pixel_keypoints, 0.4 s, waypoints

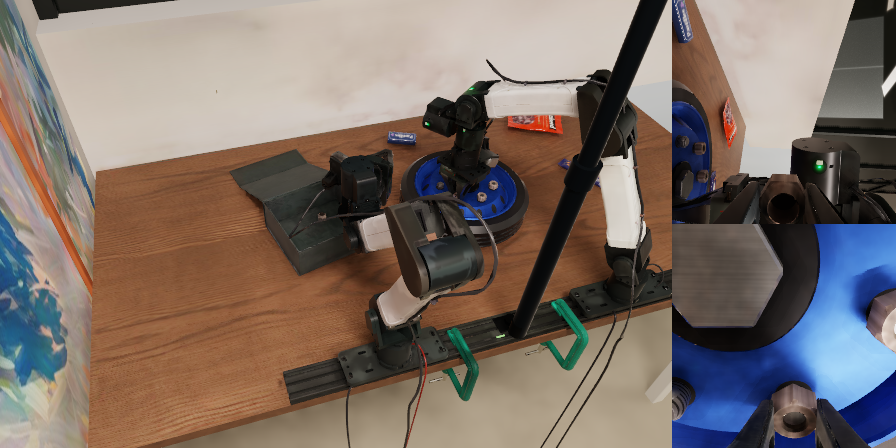R 280 -70 1232, 1 72 70, 65 53 -55, 20. L 101 -135 1105, 37 -63 68, -1 -73 -68, 20. Camera 912, 0 -71 -70

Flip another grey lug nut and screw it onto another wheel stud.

R629391499609442506634465491 L530454500549394503548411497
